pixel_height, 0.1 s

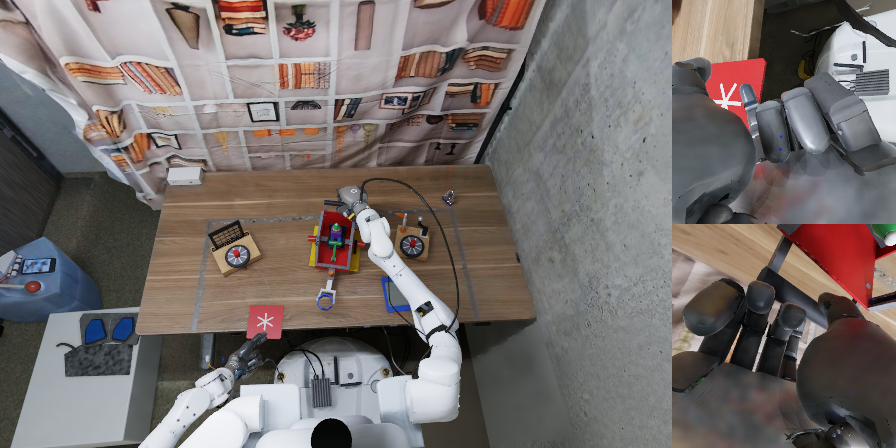R 17 1235 819, -23 94 26, -14 24 -96, 17, tips -45 -145 237, -44 -172 236, -11 -127 173, 11 -126 167, 23 -134 140. L -239 1356 350, 82 15 55, -13 99 -7, 33, tips -73 144 220, -73 188 222, -32 149 128, -13 151 125, 2 165 111. Camera 1419, 0 86 51, 100 0 0

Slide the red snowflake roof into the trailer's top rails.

R339204184500500500483t500500500i500500500m500500500 L264342022500481482499t500499500i500501500m500500500l500500500
